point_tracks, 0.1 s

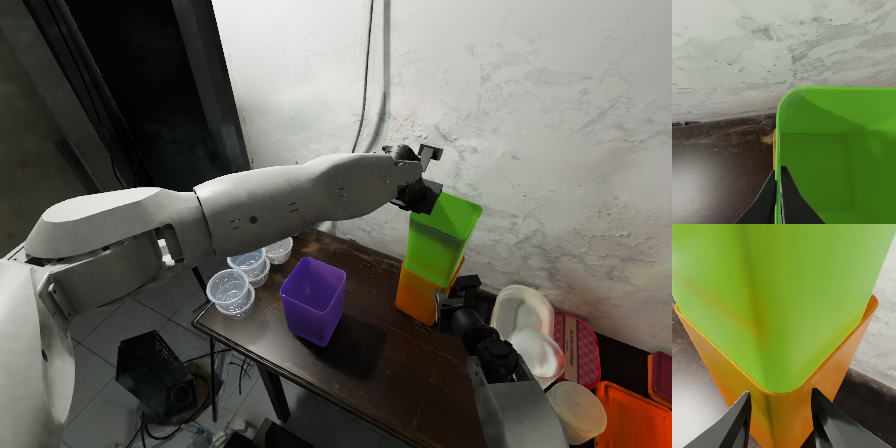R 257 163 783, -14 -42 90, 99 -10 11, 38. L 189 -45 743, 42 22 88, 81 35 -47, 2. Base. Camera 832, 0 -71 -70
0: (470.5, 328.8, 0.675)
1: (433.2, 294.5, 0.780)
2: (456.5, 291.5, 0.786)
10: (408.7, 186.7, 0.637)
11: (425.2, 205.7, 0.738)
12: (416.0, 202.5, 0.748)
base: (0.000, 0.000, 0.000)

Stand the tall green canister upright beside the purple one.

0: (470.4, 328.4, 0.675)
1: (434.2, 294.0, 0.780)
2: (455.4, 291.3, 0.785)
10: (410.9, 175.6, 0.621)
11: (427.1, 196.0, 0.722)
12: (418.6, 193.2, 0.731)
